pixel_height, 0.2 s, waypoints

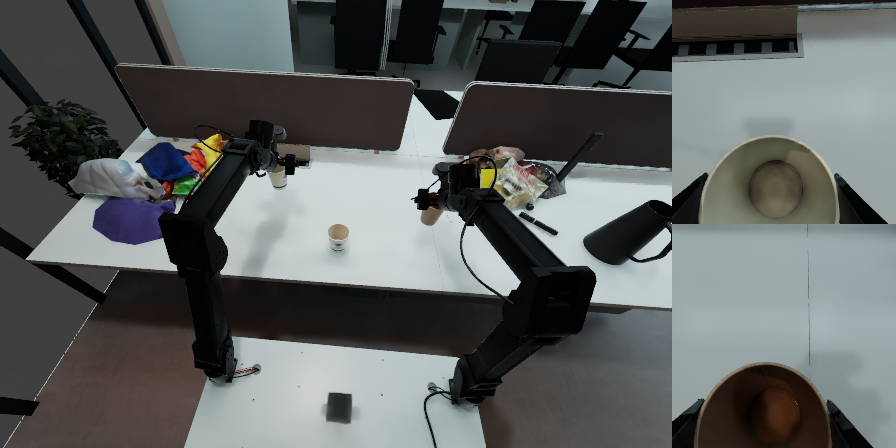R 320 590 568, 3 71 70, 100 0 -4, 74. L -178 558 681, 7 71 70, 99 1 -11, 73. Camera 782, 2 78 62, 100 -2 0

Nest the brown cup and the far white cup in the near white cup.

R436199202499501501496 L277165235499499500497
